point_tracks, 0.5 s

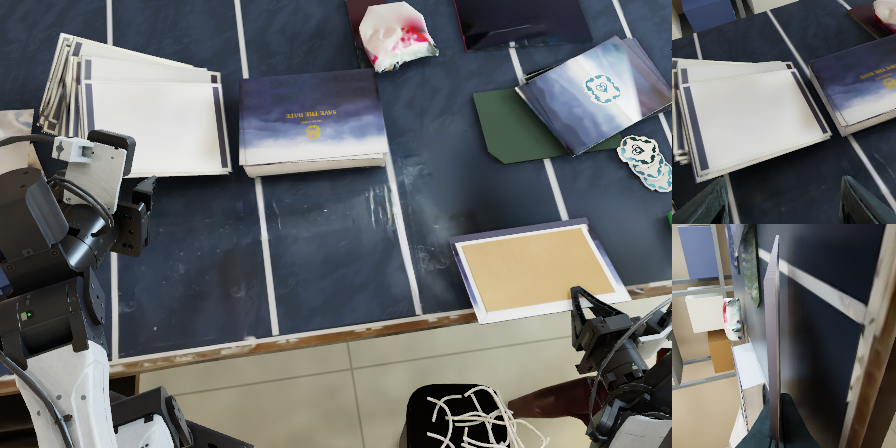R 334 99 904, -22 -73 65, 3 66 75, 2. L -241 -50 757, 13 -57 81, 97 23 1, 56. Camera 915, 1 -40 -92
0: (624.2, 372.9, 0.826)
1: (582.1, 291.5, 0.896)
2: (578.2, 300.7, 0.912)
10: (78.9, 242.3, 0.660)
11: (157.7, 187.6, 0.758)
12: (92.4, 172.3, 0.757)

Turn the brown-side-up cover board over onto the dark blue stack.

0: (608.3, 314.3, 0.810)
1: (555.1, 236.7, 0.871)
2: (553.8, 244.6, 0.887)
10: (78.9, 242.2, 0.660)
11: (158.1, 187.7, 0.758)
12: (92.1, 172.2, 0.757)
